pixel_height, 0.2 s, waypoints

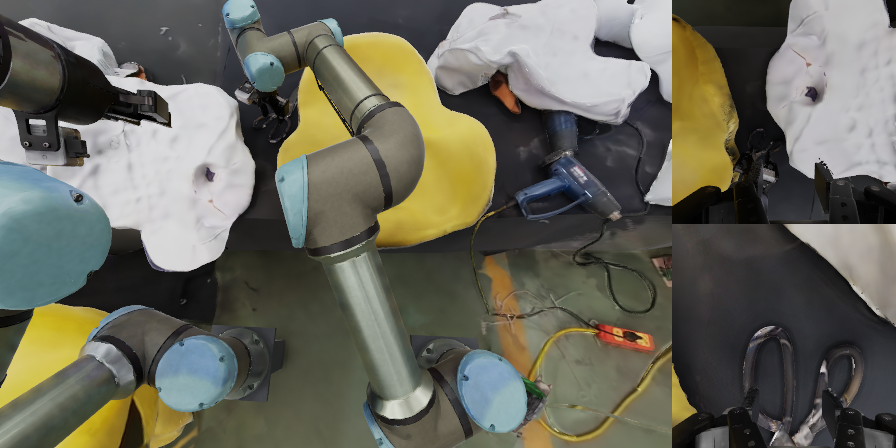R -210 699 641, -1 100 1, -87 -1 48, 54. L -298 344 316, 1 88 47, -100 -1 5, 45. Camera 750, -2 93 37, 100 2 0

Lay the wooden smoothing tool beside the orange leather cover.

R273114066502497500501 L149118406500500500499
